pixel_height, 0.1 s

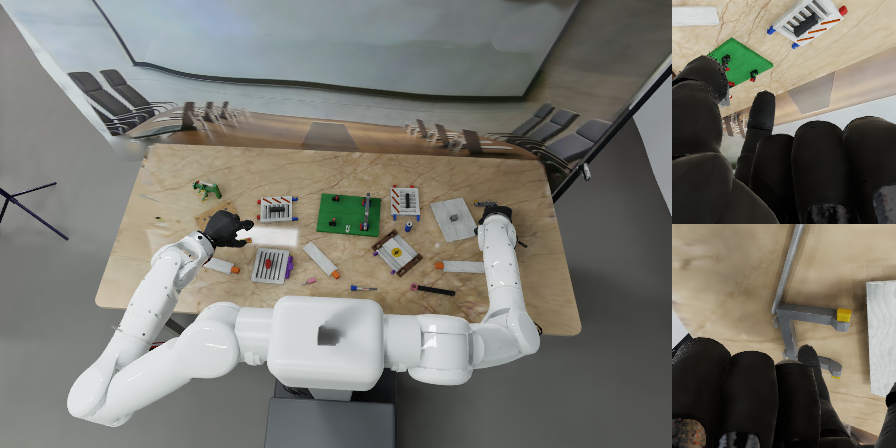R 522 1255 649, -16 98 10, -62 -2 -78, 68, tips -16 -105 197, -9 -191 197, -3 -130 114, 11 -124 105, 25 -126 96. L -278 1069 530, 45 89 5, 22 -17 96, 30, tips -19 137 202, -15 166 189, -25 138 99, -4 131 97, 12 130 94. Camera 1308, -1 88 47, 100 1 0

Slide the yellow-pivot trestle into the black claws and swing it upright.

R490226054498488493497t501499500i501501500 L246236239500500500499t500499500i500500500
